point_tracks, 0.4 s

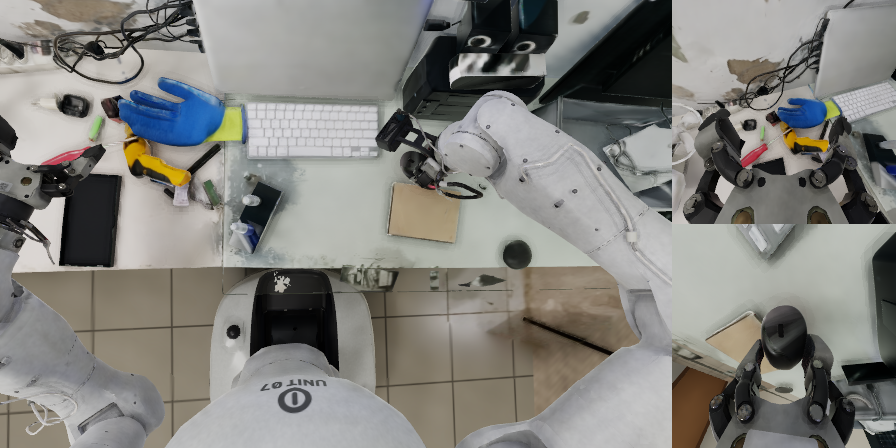R 183 -114 719, -13 4 99, 59 -80 11, 56. L -400 -134 482, 23 -91 35, 95 28 11, 120. Camera 733, 12 -4 -99
0: (448.2, 156.4, 0.600)
1: (412.4, 184.2, 0.715)
2: (432.5, 155.9, 0.723)
10: (6.0, 204.7, 0.440)
11: (105.1, 145.0, 0.490)
12: (2.1, 113.9, 0.474)

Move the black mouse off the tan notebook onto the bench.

0: (442.1, 144.9, 0.614)
1: (414.1, 167.1, 0.731)
2: (421.6, 153.1, 0.734)
